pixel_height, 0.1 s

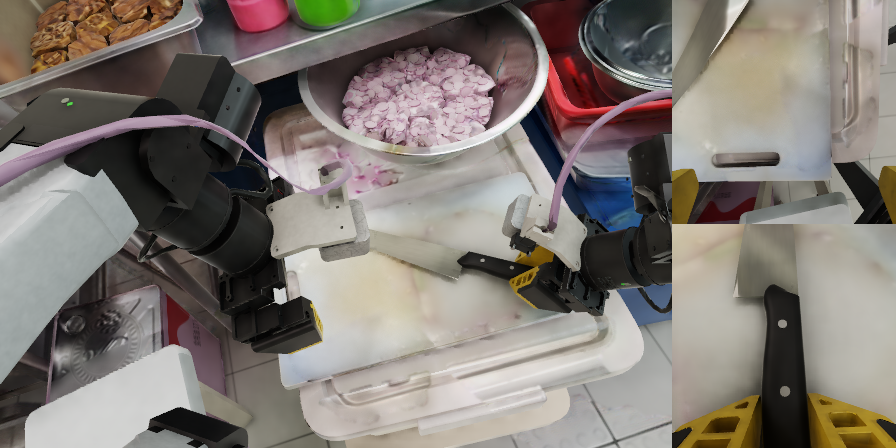R 133 531 253, -64 72 28, 39 0 92, 23. L -102 407 205, 33 94 6, 18 0 -98, 94. Camera 561, -14 83 54, 99 17 0

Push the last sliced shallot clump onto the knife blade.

R523278028498498500477 L303280154500500500501
